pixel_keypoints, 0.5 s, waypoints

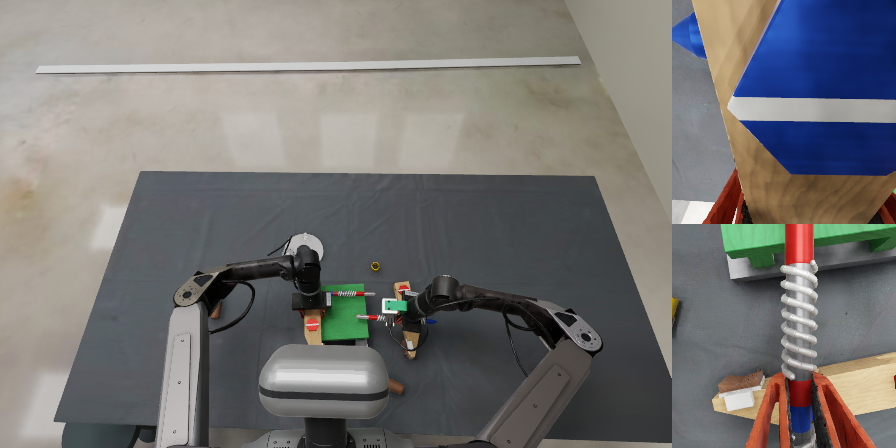R 183 267 1084, -33 45 83, 8 -86 50, 12. L -67 269 1116, 3 71 71, 100 -5 1, 46. Camera 1212, -2 -50 -87

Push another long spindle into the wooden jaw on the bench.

R566628505547652506546642500 L474602502481637502474638502
